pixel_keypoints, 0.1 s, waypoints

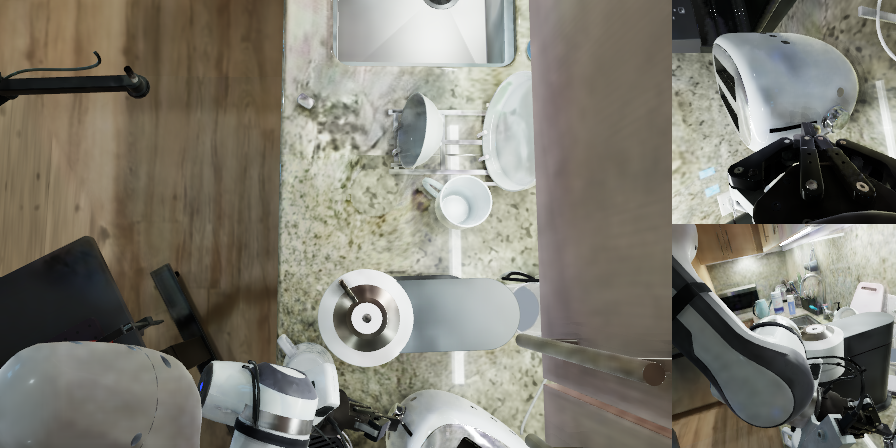R 92 335 957, 80 32 51, -49 -14 86, 0. Camera 1132, 1 -12 -99

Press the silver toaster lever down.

R500777512561798508552788512
